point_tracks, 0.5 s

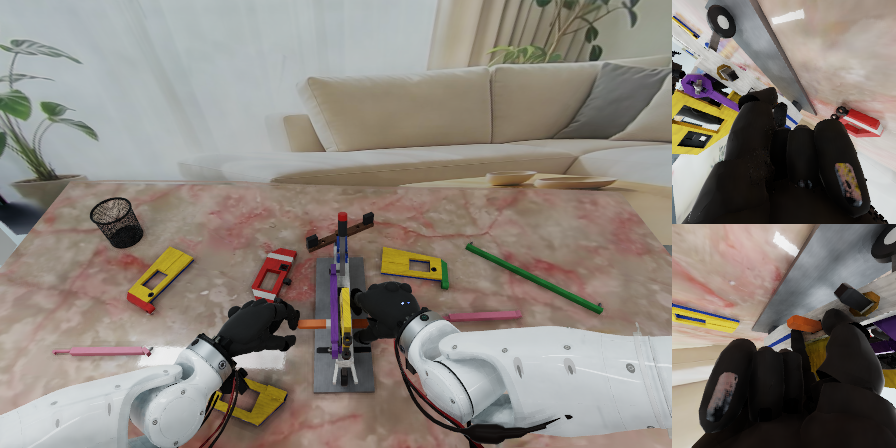R 46 183 670, -67 52 53, 2 73 -68, 33, tips -4 -133 192, 7 -169 187, -26 -133 97, -14 -131 88, 7 -125 77. L -73 195 662, 80 38 45, -4 -73 68, 11, tips -34 139 189, -30 143 180, -41 124 94, -31 126 85, -12 122 85. Camera 689, 1 -68 -73
0: (411.5, 296.1, 0.606)
1: (359.9, 310.5, 0.688)
2: (361.9, 336.6, 0.652)
3: (-0.004, -0.133, 0.192)
4: (0.007, -0.169, 0.187)
5: (-0.026, -0.133, 0.097)
6: (-0.014, -0.131, 0.088)
7: (0.007, -0.125, 0.077)
10: (234.5, 313.3, 0.608)
11: (296.2, 323.5, 0.673)
12: (295.6, 339.2, 0.652)
13: (-0.034, 0.139, 0.189)
14: (-0.030, 0.143, 0.180)
15: (-0.041, 0.124, 0.094)
16: (-0.031, 0.126, 0.085)
17: (-0.012, 0.122, 0.085)

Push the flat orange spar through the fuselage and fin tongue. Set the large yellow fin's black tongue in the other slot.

0: (411.1, 297.2, 0.606)
1: (359.5, 311.8, 0.688)
2: (361.5, 337.8, 0.652)
3: (-0.004, -0.132, 0.192)
4: (0.007, -0.170, 0.187)
10: (238.2, 312.9, 0.604)
11: (299.9, 322.4, 0.670)
12: (299.3, 339.8, 0.647)
